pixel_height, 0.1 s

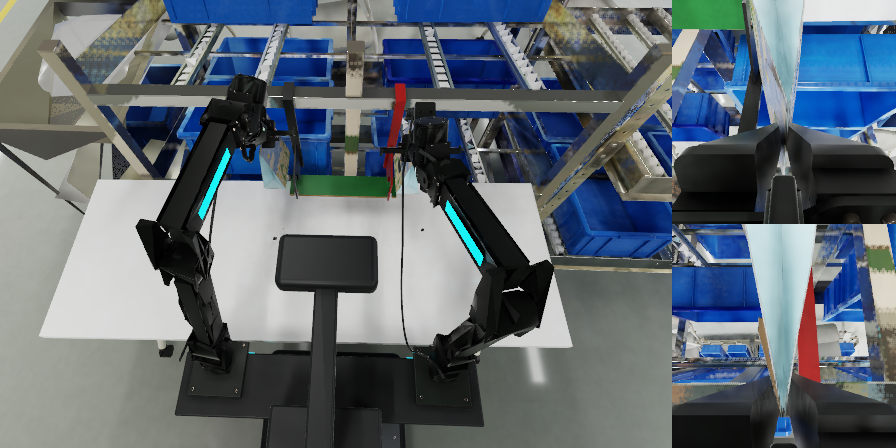R 173 689 579, 0 56 83, -100 -1 1, 3. L -180 692 594, 3 84 54, -100 1 4, 3. Camera 1004, -1 89 46, 100 1 0

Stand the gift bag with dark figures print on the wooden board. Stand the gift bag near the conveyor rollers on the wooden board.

R403137334500502500497 L276137327498499501497
